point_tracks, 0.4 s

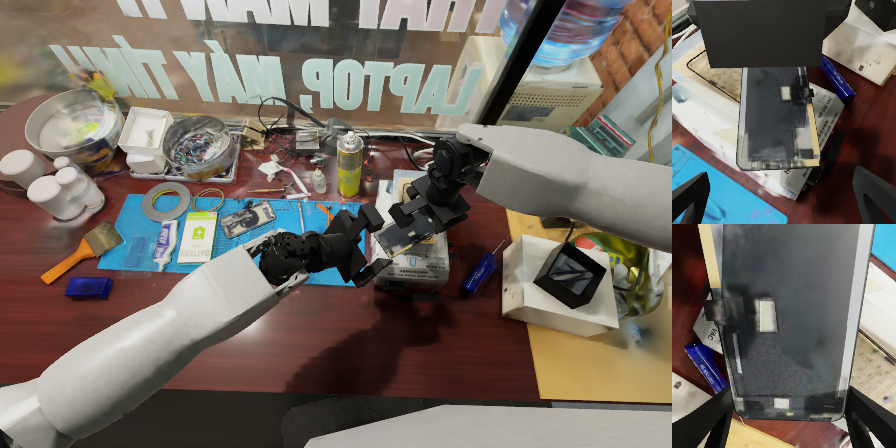R 198 -13 704, 0 48 88, -48 -77 42, 67. L 75 39 649, 73 -6 68, 46 78 -43, 89. Base. Head -12 62. Camera 818, 0 -47 -88
0: (445.3, 185.1, 0.598)
1: (441.7, 233.8, 0.686)
2: (417.2, 202.6, 0.722)
10: (328.4, 251.4, 0.567)
11: (389.1, 267.4, 0.625)
12: (360.7, 222.6, 0.672)
base: (0.000, 0.000, 0.000)
head: (-0.214, 1.081)

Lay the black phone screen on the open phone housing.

0: (445.2, 185.0, 0.599)
1: (435.7, 226.1, 0.695)
2: (422.8, 209.7, 0.714)
10: (333.5, 247.1, 0.577)
11: (392.5, 260.2, 0.639)
12: (361.8, 217.1, 0.683)
